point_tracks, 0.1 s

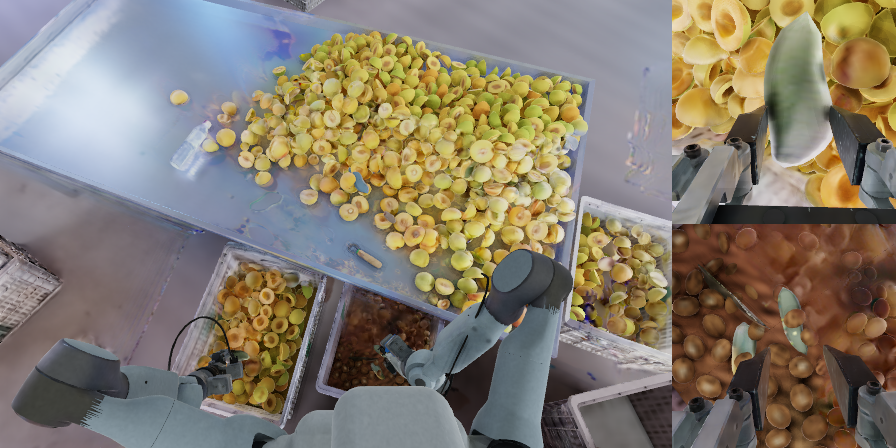R 173 418 1221, -15 20 97, 74 -63 24, 37. L -318 415 1192, 16 1 99, 13 99 -3, 38. Camera 1528, -2 -46 -89
0: (401.9, 360.3, 1.105)
1: (383.8, 361.3, 1.215)
2: (396.4, 348.7, 1.228)
10: (215.8, 371.5, 1.073)
11: (234.9, 366.6, 1.191)
12: (232.6, 347.8, 1.193)

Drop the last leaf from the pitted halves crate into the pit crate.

0: (401.9, 360.1, 1.097)
1: (383.5, 361.2, 1.206)
2: (396.5, 348.3, 1.220)
10: (217.1, 371.3, 1.068)
11: (235.8, 360.3, 1.186)
12: (235.1, 353.8, 1.187)
